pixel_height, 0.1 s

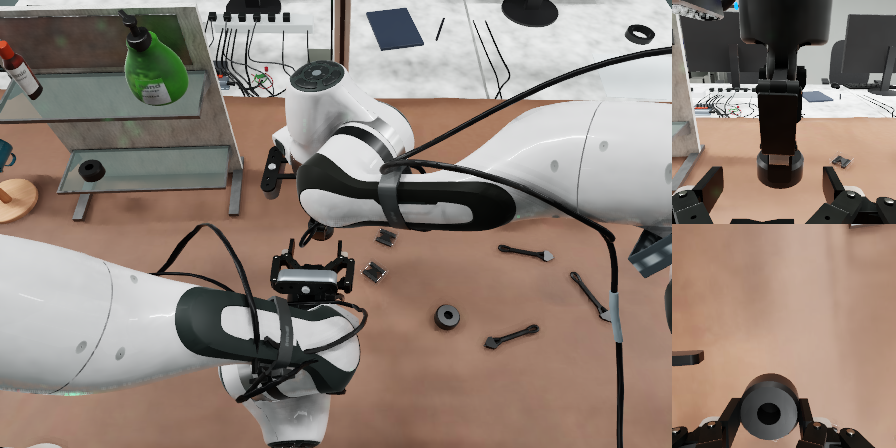R -24 702 434, -1 100 -1, 9 1 100, 51. L -33 691 389, 6 20 98, 100 -3 -6, 85. Camera 887, 0 85 53, 100 -1 0

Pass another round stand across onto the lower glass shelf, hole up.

R323223186500500498460 L320243192499504503499
